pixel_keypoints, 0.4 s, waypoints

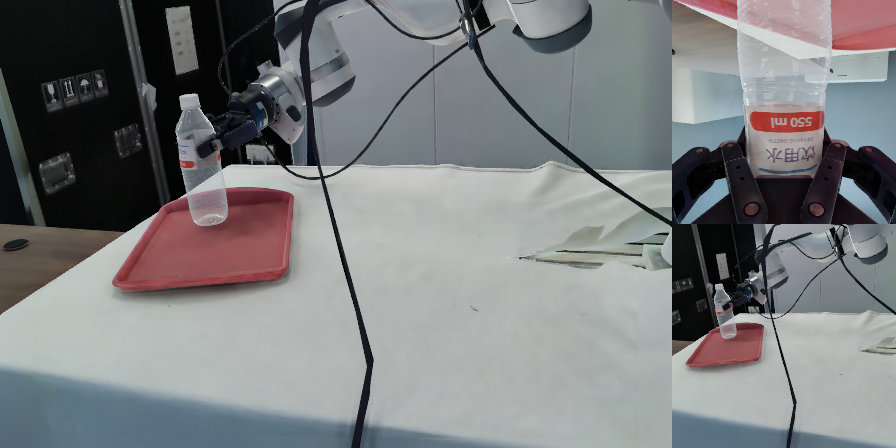R -247 -129 1000, -64 55 -53, 72 21 -66, 61. Camera 391, -8 -92 -38

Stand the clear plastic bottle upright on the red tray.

R404350501344394494361400510
